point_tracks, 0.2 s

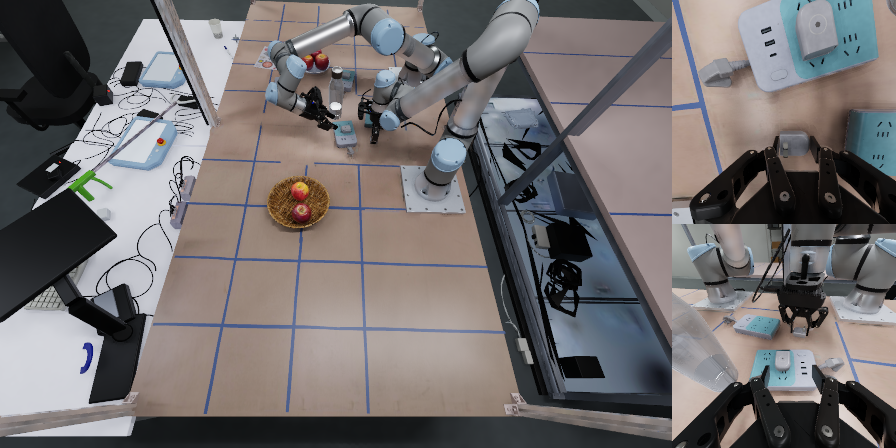R -6 -465 1314, 79 17 59, 17 87 -47, 68. L 182 -413 1383, -3 49 87, 12 -86 49, 51. Camera 1024, 4 -49 -87
0: (312.7, 111.8, 1.242)
1: (333.1, 115.6, 1.334)
2: (336.3, 129.1, 1.293)
10: (377.9, 117.9, 1.279)
11: (374.2, 132.8, 1.401)
12: (373.4, 143.5, 1.366)

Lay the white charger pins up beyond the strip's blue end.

10: (378.7, 112.6, 1.254)
11: (375.0, 127.0, 1.380)
12: (374.0, 140.4, 1.337)
